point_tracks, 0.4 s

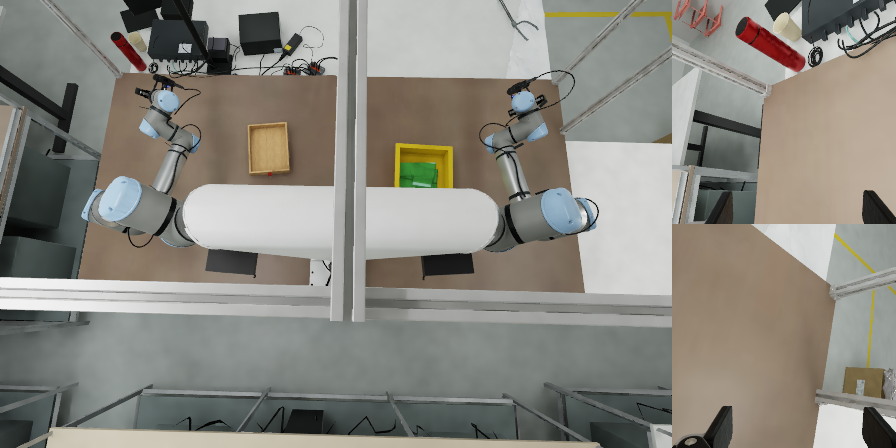R 882 -537 1537, 55 -22 80, 75 -30 -59, 87. L -840 -583 1526, -61 -35 71, 71 13 69, 87. Camera 1655, 0 -21 -98
0: (525.4, 105.4, 1.441)
1: (515.6, 113.0, 1.569)
2: (540.9, 101.2, 1.505)
10: (158.2, 98.4, 1.441)
11: (164.4, 100.7, 1.563)
12: (138.8, 91.4, 1.489)

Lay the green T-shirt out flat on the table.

0: (493.5, 117.9, 1.423)
1: (481.5, 133.0, 1.551)
2: (499.1, 114.2, 1.522)
